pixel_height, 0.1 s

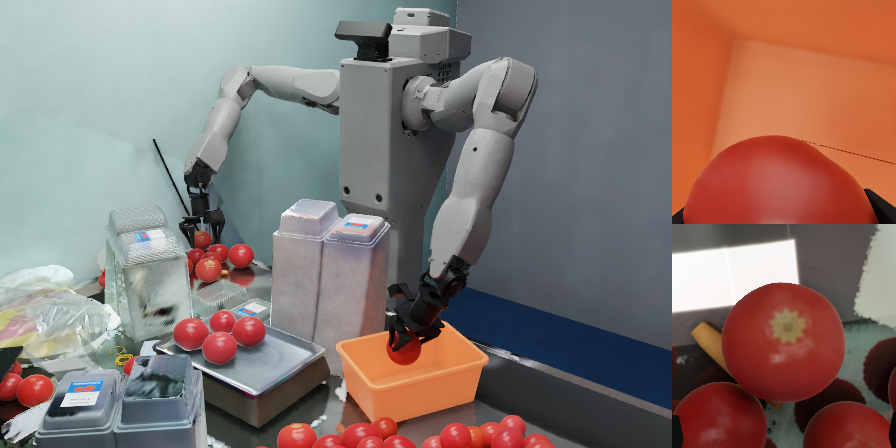R -422 789 1989, 11 97 -24, -76 -8 -65, 89. L 151 770 1311, -38 90 20, 80 21 57, 63. Base. Head 0 54. Camera 913, 0 34 94, 100 0 0

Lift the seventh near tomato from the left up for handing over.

R205242124500500500501 L403346142500501499490 B500500500
